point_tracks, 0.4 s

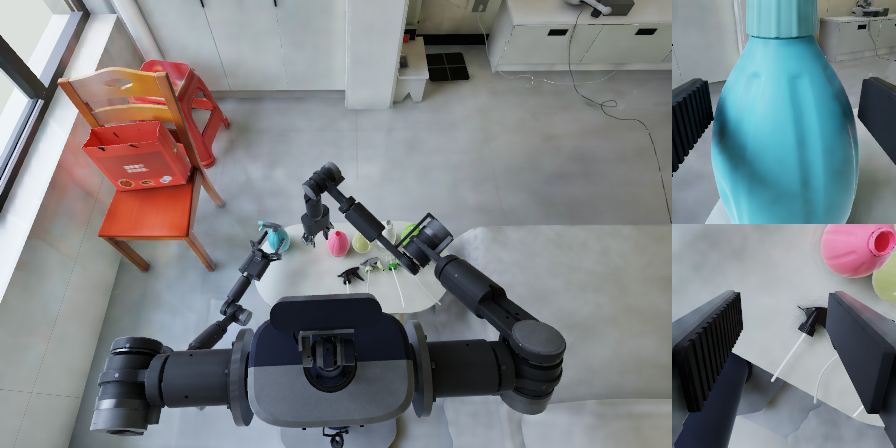R -58 57 1353, 2 45 90, 82 -52 24, 45. L -240 48 1554, 45 -75 48, 89 40 -21, 73. Camera 1497, -1 -46 -89
0: (316.9, 225.1, 1.246)
1: (311.4, 245.5, 1.345)
2: (327.0, 235.5, 1.361)
10: (259.3, 260.0, 1.496)
11: (285.9, 240.7, 1.544)
12: (265.7, 231.3, 1.564)

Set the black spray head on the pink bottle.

0: (317.1, 226.9, 1.249)
1: (311.3, 247.1, 1.349)
2: (327.4, 237.0, 1.365)
10: (254.0, 263.5, 1.459)
11: (281.5, 243.6, 1.507)
12: (260.5, 233.7, 1.527)
